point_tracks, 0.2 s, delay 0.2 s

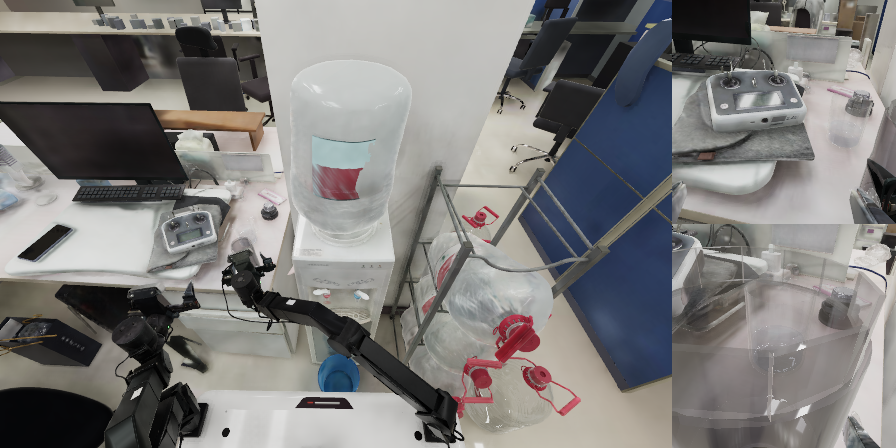R -300 118 924, -33 -56 76, 94 -27 21, 87. L -450 173 753, -12 -65 75, 99 -10 8, 87. Camera 834, 0 -69 -73
0: (250.9, 284.6, 0.833)
1: (231.5, 263.6, 0.913)
2: (263.4, 254.2, 0.935)
10: (157.2, 326.9, 0.662)
11: (193.4, 284.3, 0.757)
12: (153.2, 288.7, 0.749)

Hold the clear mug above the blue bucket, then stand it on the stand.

0: (250.9, 287.8, 0.815)
1: (230.5, 265.8, 0.892)
2: (263.3, 256.3, 0.917)
10: (157.3, 326.9, 0.663)
11: (193.6, 284.2, 0.757)
12: (153.2, 288.7, 0.749)
